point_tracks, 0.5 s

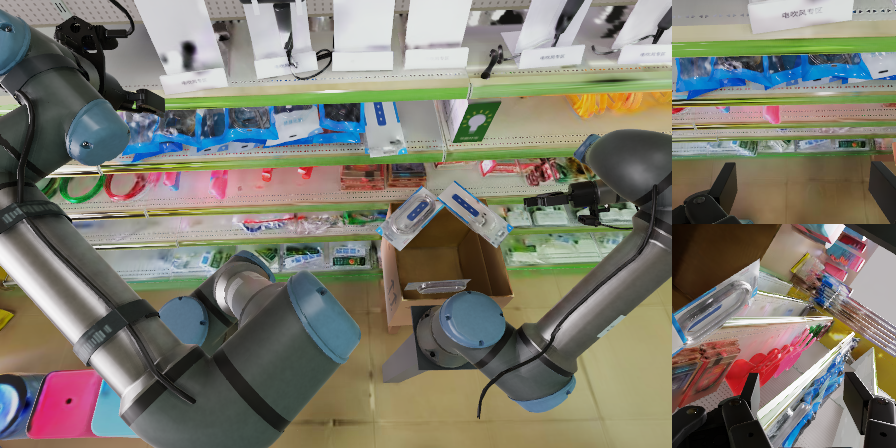R 590 -67 1074, -91 14 39, -37 15 -92, 59. L -396 -223 700, -1 -5 100, 100 -2 1, 88. Camera 953, -2 -46 -89
0: (573.3, 195.8, 1.027)
1: (525.8, 201.1, 1.111)
2: (529.2, 203.6, 1.038)
10: (99.3, 94.0, 0.580)
11: (166.0, 112.8, 0.700)
12: (112.0, 113.6, 0.699)

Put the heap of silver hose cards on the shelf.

0: (572.1, 203.6, 1.062)
1: (525.6, 207.0, 1.140)
2: (530.4, 207.3, 1.064)
